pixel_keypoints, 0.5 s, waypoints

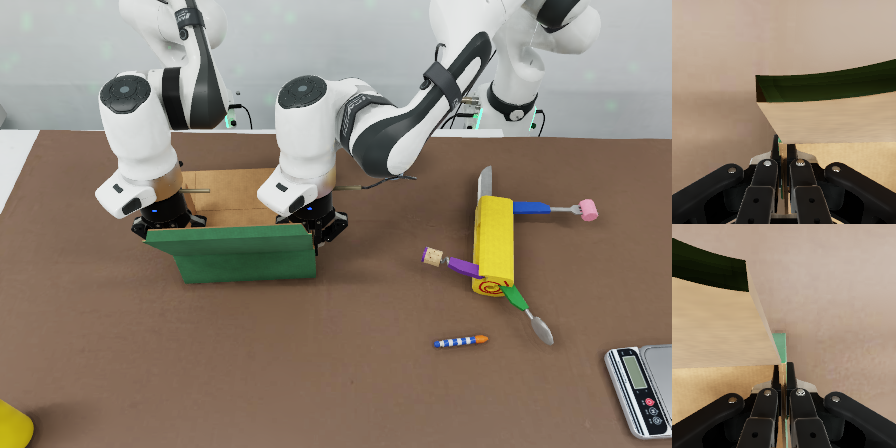R -292 51 975, 0 69 73, -100 1 -1, 6. L -42 45 984, 1 68 74, -100 3 -1, 6. Camera 896, 0 -59 -81

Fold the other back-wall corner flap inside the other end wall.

R330473500360541500329541500 L476469500473536500484536500
